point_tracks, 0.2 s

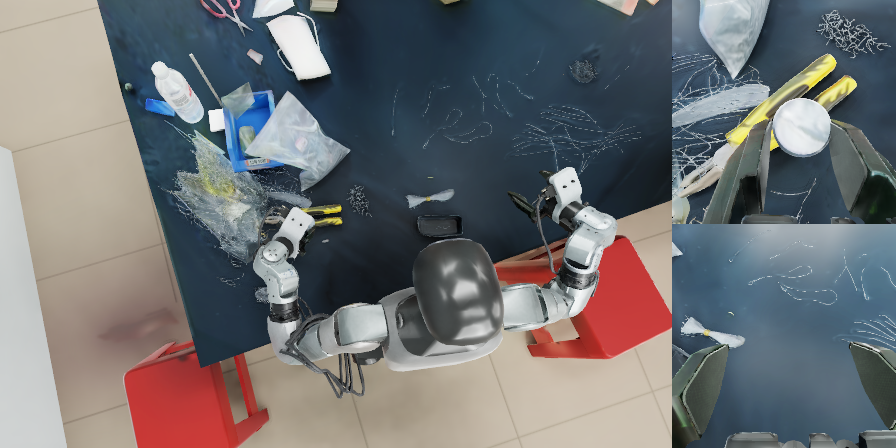R 417 -85 897, -44 -57 70, 86 -50 13, 82. L -71 0 985, 40 -46 79, 82 56 -9, 35. Camera 1041, 1 -17 -99
0: (574.6, 215.3, 0.813)
1: (509.4, 196.1, 0.890)
2: (546.7, 173.3, 0.903)
10: (280.6, 249.5, 0.889)
11: (315.7, 230.6, 0.982)
12: (296.7, 217.5, 0.987)

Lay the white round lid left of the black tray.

0: (574.7, 215.3, 0.813)
1: (509.5, 196.1, 0.890)
2: (546.8, 173.3, 0.903)
10: (294.9, 240.0, 0.893)
11: (325.8, 221.7, 0.987)
12: (319.7, 216.1, 0.989)
